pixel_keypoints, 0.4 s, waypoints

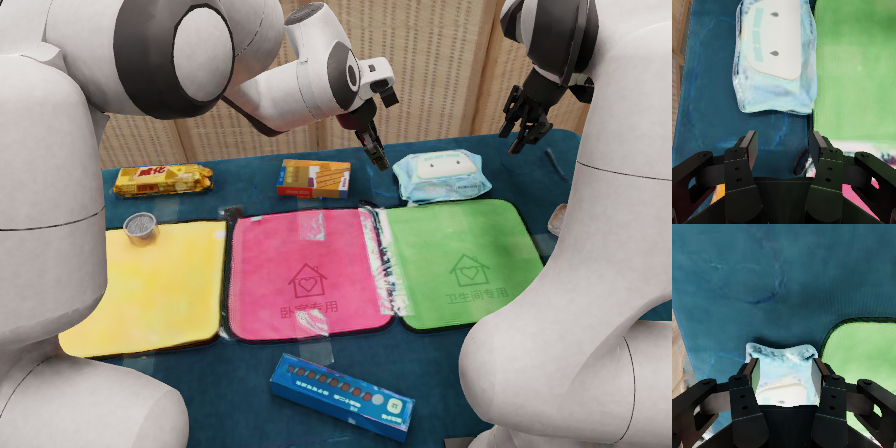R 361 -176 1038, -27 68 68, 16 73 -66, 47. L 86 -139 1002, 42 56 72, 16 73 -66, 47. Camera 771, -2 -66 -75

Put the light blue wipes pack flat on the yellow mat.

R705299500666358502681390498 L524332508551410510544381505
